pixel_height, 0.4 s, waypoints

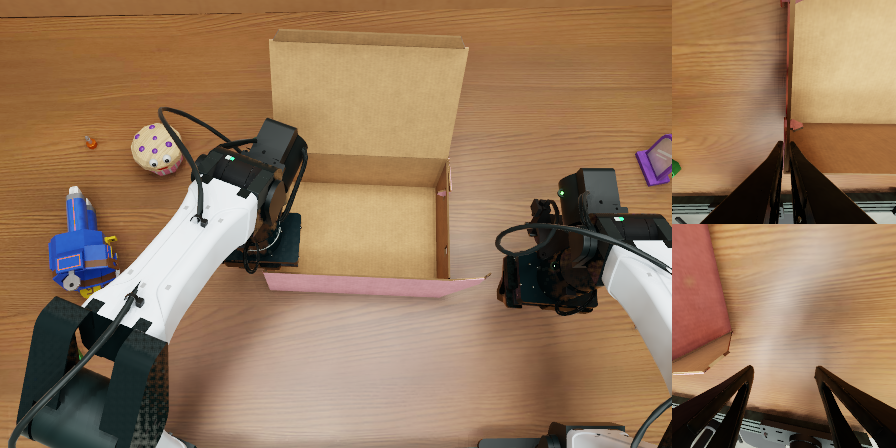R 263 828 206, -18 98 2, 98 18 -4, 61. L -93 806 252, 0 100 0, 100 0 -4, 5. Camera 902, 0 94 35, 100 0 0

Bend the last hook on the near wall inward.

R519288072498492500501 L266257097500500500495
